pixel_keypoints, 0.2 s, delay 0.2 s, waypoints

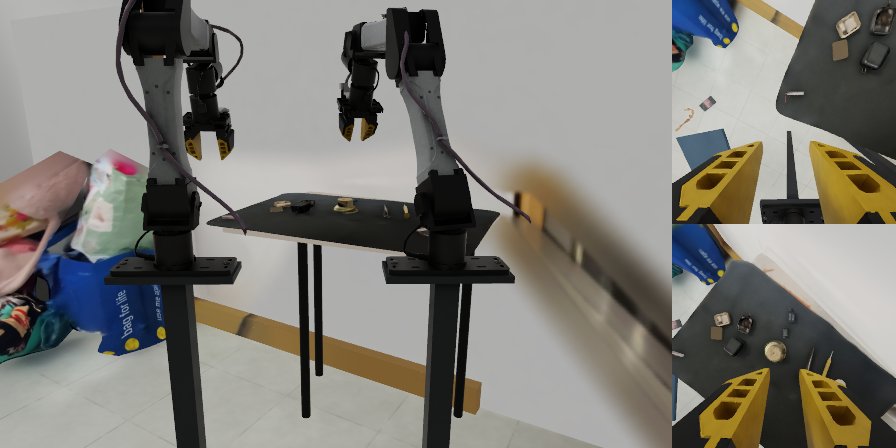R 50 -222 1262, -9 79 61, 97 -6 23, 29. L -281 -156 1126, 0 87 49, 100 2 -3, 46. Camera 312, 0 -96 -27

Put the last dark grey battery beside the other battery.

R526302500509370499531369501 L369317500392397500360396500
